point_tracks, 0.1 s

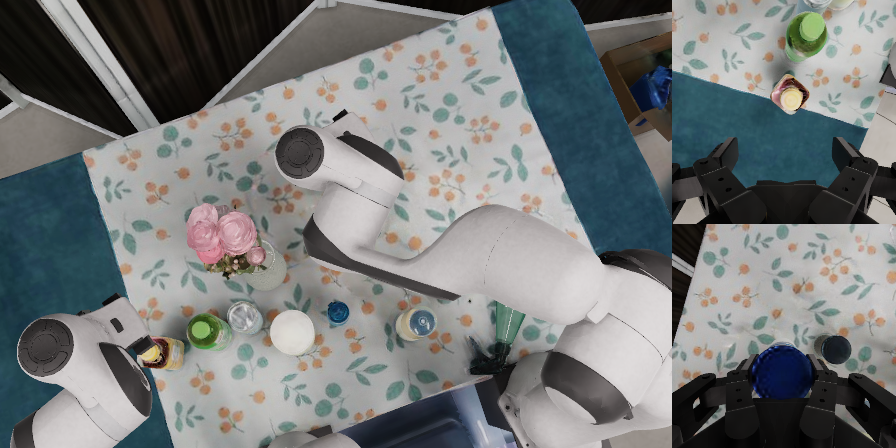R 5 -94 1392, 16 0 99, 60 79 -10, 44. L -348 206 1273, -1 18 98, 59 79 -14, 85. Camera 1591, 1 -18 -98
0: (326.8, 164.6, 1.274)
1: (327.8, 155.1, 1.395)
2: (350.0, 184.2, 1.389)
10: (95.0, 351.9, 1.155)
11: (134.8, 381.1, 1.266)
12: (98.2, 327.1, 1.281)

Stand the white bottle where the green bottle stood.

0: (305.1, 185.5, 1.266)
1: (314.9, 187.4, 1.386)
2: (323.2, 198.5, 1.383)
10: (97.9, 354.2, 1.158)
11: (137.9, 382.8, 1.269)
12: (101.2, 328.9, 1.283)
